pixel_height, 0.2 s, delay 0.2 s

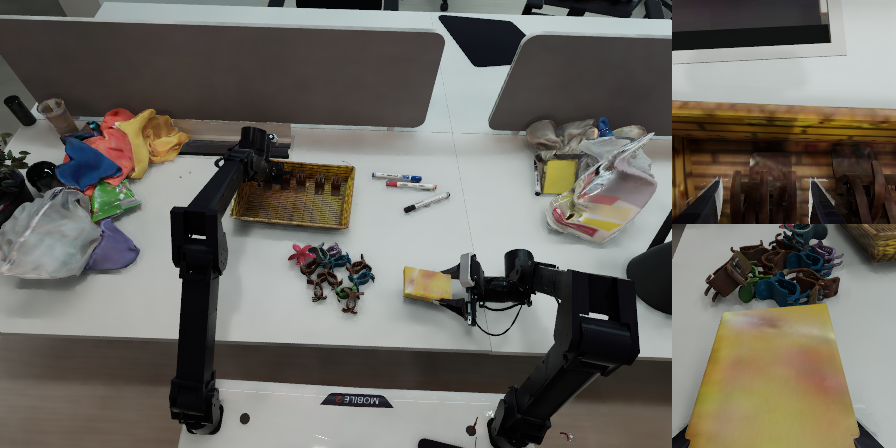R 241 836 388, -92 34 19, 21 1 98, 60. L -182 858 738, 6 82 57, 100 0 -10, 35. Camera 896, 1 83 56, 100 -1 0

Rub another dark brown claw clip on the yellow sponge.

R437288053498500496461 L267170093496516511499
